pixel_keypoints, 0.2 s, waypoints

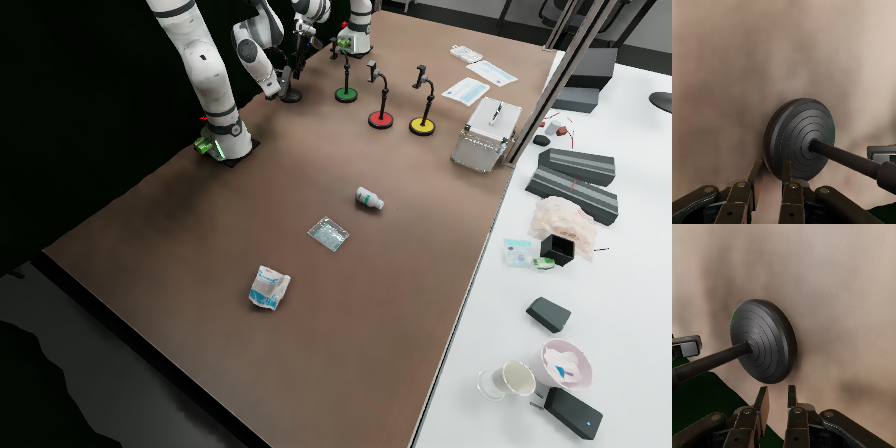R -271 -608 1274, 7 -7 100, -30 95 8, 20. L -196 -728 1361, -20 91 35, -28 29 -92, 20. Camera 765, 1 -57 -82

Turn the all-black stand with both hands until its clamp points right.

R438293526446306524445314523 L467250506463290511464291501
